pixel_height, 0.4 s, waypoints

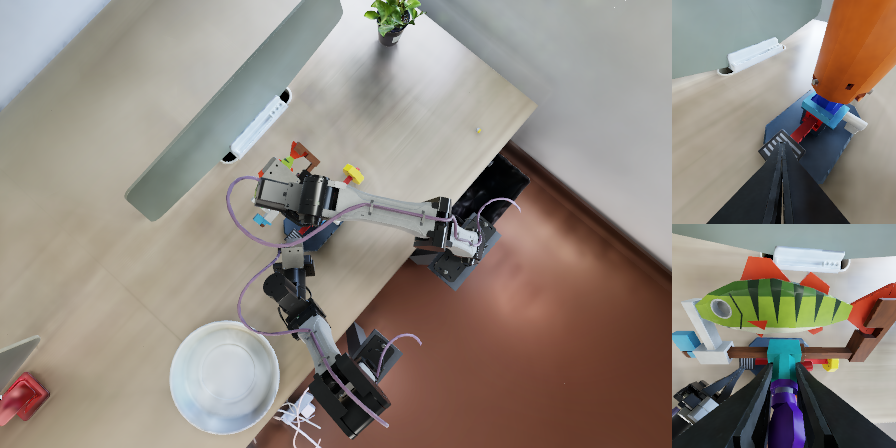R -97 939 170, -23 93 30, 64 -9 77, 22. L -114 1085 59, -6 50 87, 100 0 7, 0. Camera 1176, 0 100 10, 100 0 0

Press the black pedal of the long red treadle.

R296192237500500500512 L294243091500500501500
